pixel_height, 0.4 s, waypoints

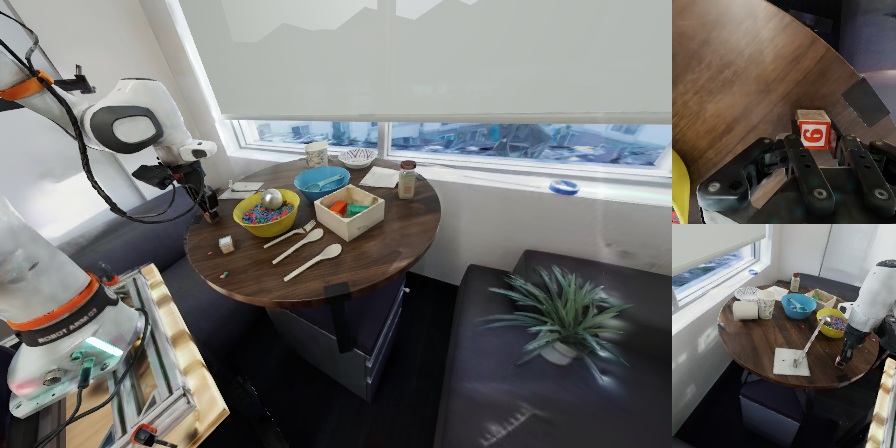R -417 347 562, 0 100 1, -83 0 55, 30. Camera 373, -6 60 80, 99 10 0

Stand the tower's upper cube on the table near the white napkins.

R211214025499500500526
